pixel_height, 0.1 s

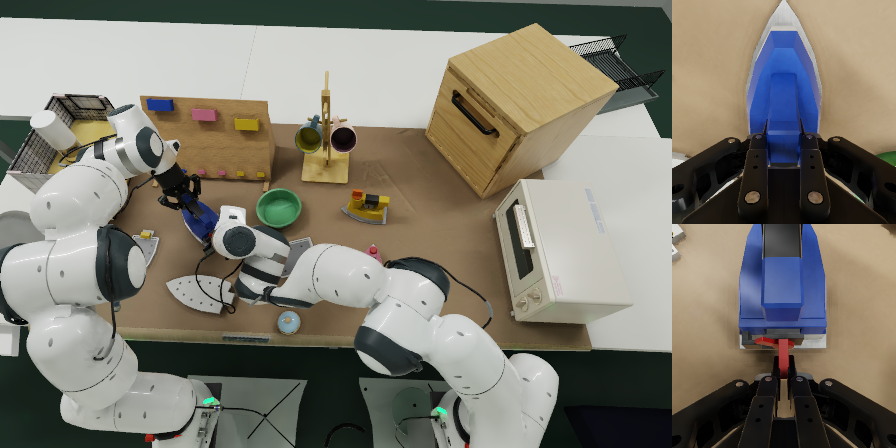R -345 1013 499, -41 81 42, 72 0 70, 8. L -433 977 587, 24 94 -23, 71 0 71, 25. Camera 1046, 1 88 48, 100 -1 0

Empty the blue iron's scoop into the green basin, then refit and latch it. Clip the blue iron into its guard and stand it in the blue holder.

R223242034500500500492 L194210062499500500475
